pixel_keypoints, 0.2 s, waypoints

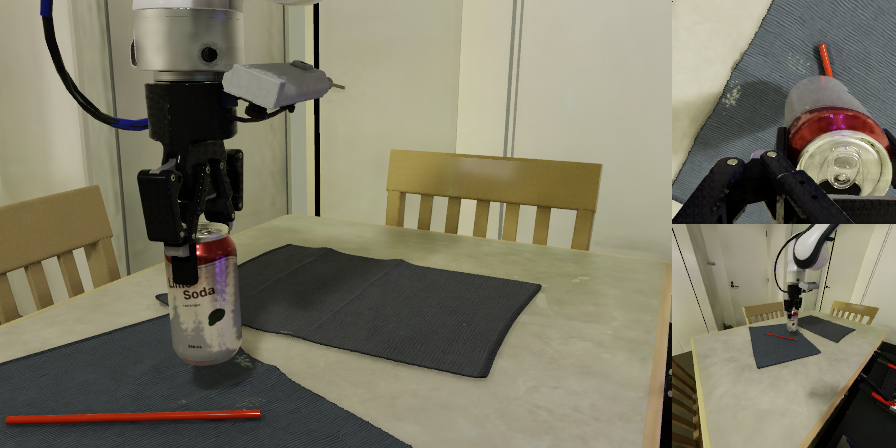R -119 37 585, 2 97 24, -29 24 -93, 63. Camera 326, 0 -97 -25

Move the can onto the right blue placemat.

R416334610430507572412523643
